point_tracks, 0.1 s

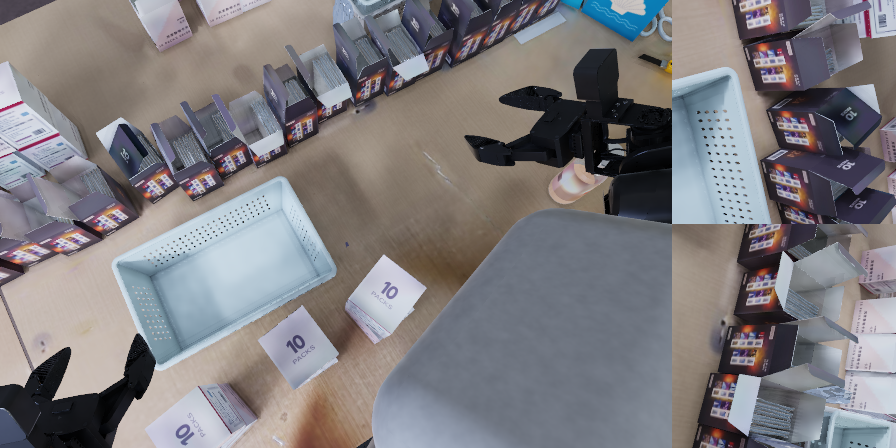R 234 -174 746, -61 -33 72, 67 -70 24, 92. L -321 159 636, -13 -55 82, 98 -19 3, 92. Camera 882, 0 -30 -95
0: (548.3, 131.0, 0.659)
1: (458.3, 140.5, 0.732)
2: (498.9, 96.1, 0.760)
10: (77.0, 415.2, 0.537)
11: (146.1, 330.1, 0.638)
12: (65.6, 345.8, 0.634)

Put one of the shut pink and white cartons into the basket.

10: (79.8, 419.7, 0.523)
11: (160.2, 339.2, 0.624)
12: (78.2, 342.9, 0.624)
